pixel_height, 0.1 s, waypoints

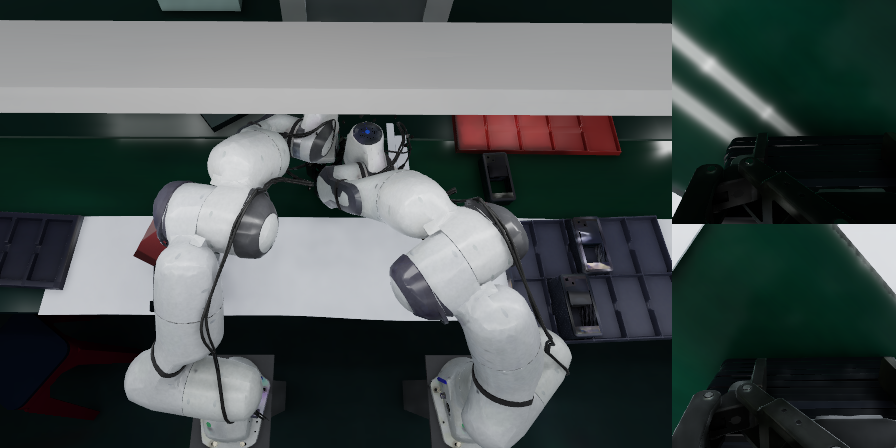R 50 1144 553, -6 100 6, -72 0 -69, 85. L -20 1152 627, 6 100 -6, 73 0 68, 86. Camera 1184, 0 93 36, 100 0 0

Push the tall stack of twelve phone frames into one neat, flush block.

R350190035500501499500 L329170032501500502499
